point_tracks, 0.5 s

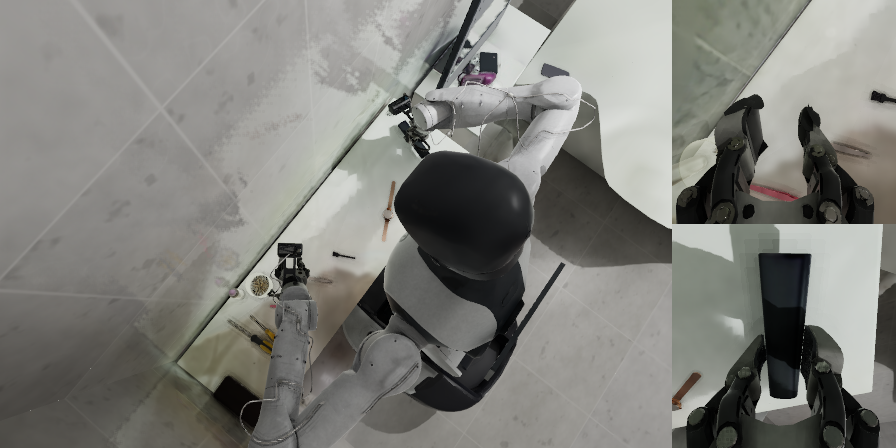R 266 -296 1445, -6 11 99, 84 -53 11, 34. L -135 111 1274, -14 -50 85, 99 1 17, 31. Camera 1383, 0 -22 -98
0: (422.6, 126.2, 1.326)
1: (406.8, 142.2, 1.442)
2: (419.7, 134.2, 1.448)
10: (293.8, 285.3, 1.172)
11: (300.0, 260.5, 1.278)
12: (283.0, 260.5, 1.269)

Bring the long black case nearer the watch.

0: (411.5, 135.4, 1.303)
1: (398.4, 150.2, 1.419)
2: (408.7, 145.4, 1.423)
10: (304.9, 277.1, 1.190)
11: (311.8, 256.9, 1.302)
12: (295.1, 255.0, 1.293)
